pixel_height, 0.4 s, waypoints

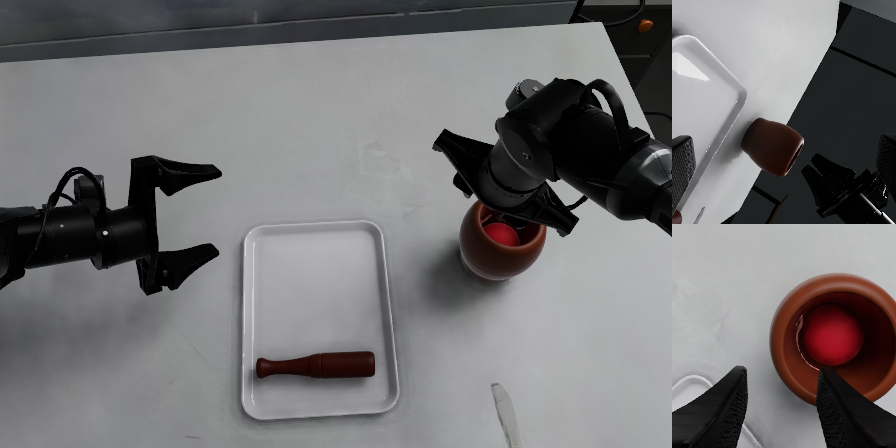R 177 594 352, 4 96 28, 80 14 -59, 37. L -151 605 338, 78 39 49, 11 -86 50, 99. Camera 745, 0 88 47, 100 0 0

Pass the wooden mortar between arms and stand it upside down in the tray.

R480206096500500500501 L205213139500500500501
